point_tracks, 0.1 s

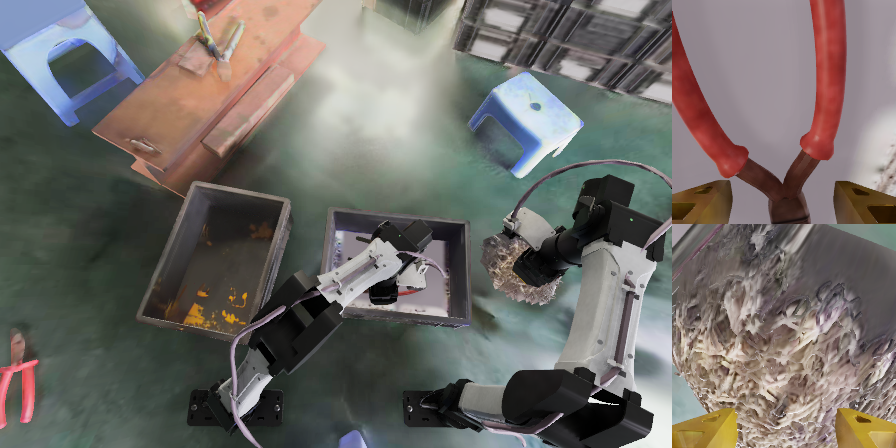R 384 74 701, 3 27 96, 76 -63 16, 43. L 106 151 867, 1 46 89, 5 89 -46, 44. Camera 877, 1 -39 -92
0: (568.4, 249.0, 0.586)
1: (521.2, 272.1, 0.696)
2: (542.6, 251.3, 0.706)
10: (385.6, 268.9, 0.760)
11: (381.2, 299.3, 0.852)
12: (378.5, 273.6, 0.882)

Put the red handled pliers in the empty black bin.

0: (568.3, 249.0, 0.586)
1: (528.5, 265.0, 0.699)
2: (535.3, 258.4, 0.703)
10: (383.9, 270.1, 0.766)
11: (378.5, 299.9, 0.858)
12: (375.9, 274.6, 0.887)
